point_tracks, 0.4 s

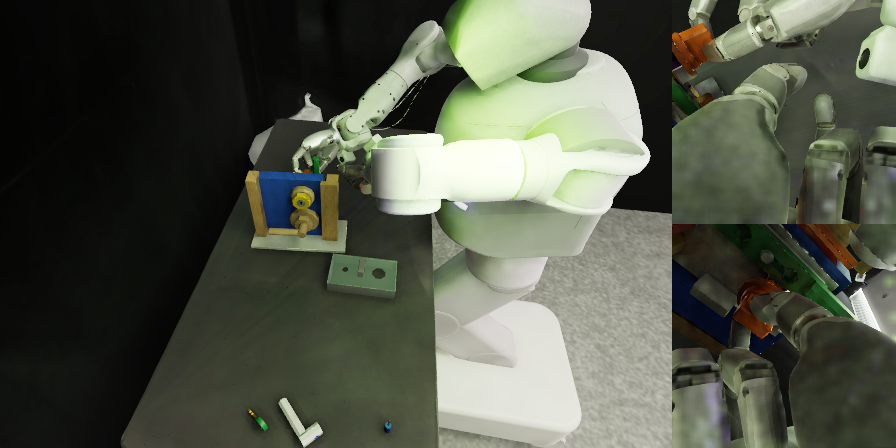R -79 -131 1053, -19 92 -34, 97 12 -21, 9, tips -46 -82 194, -45 -99 194, -29 -73 101, -9 -76 96, 11 -84 87. L 16 -151 1086, -70 -43 57, 50 28 82, 18, tips -43 82 193, -43 109 193, -23 80 98, -2 81 92, 15 86 84. Camera 826, 0 -70 -72
0: (315.9, 137.7, 1.093)
1: (301.7, 174.9, 1.056)
2: (312.0, 175.9, 1.050)
3: (-0.046, -0.082, 0.194)
4: (-0.045, -0.099, 0.194)
5: (-0.029, -0.073, 0.101)
6: (-0.009, -0.076, 0.096)
7: (0.011, -0.084, 0.087)
10: (374.2, 186.2, 1.017)
11: (345.0, 172.6, 1.101)
12: (338.3, 167.1, 1.070)
13: (-0.043, 0.082, 0.193)
14: (-0.043, 0.109, 0.193)
15: (-0.023, 0.080, 0.098)
16: (-0.002, 0.081, 0.092)
17: (0.015, 0.086, 0.084)

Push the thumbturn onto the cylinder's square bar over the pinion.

0: (315.5, 137.7, 1.093)
1: (298.7, 174.7, 1.057)
2: (314.9, 176.2, 1.048)
3: (-0.049, -0.075, 0.197)
4: (-0.046, -0.103, 0.196)
10: (374.2, 186.2, 1.017)
11: (345.1, 172.6, 1.102)
12: (338.2, 167.0, 1.069)
13: (-0.042, 0.083, 0.193)
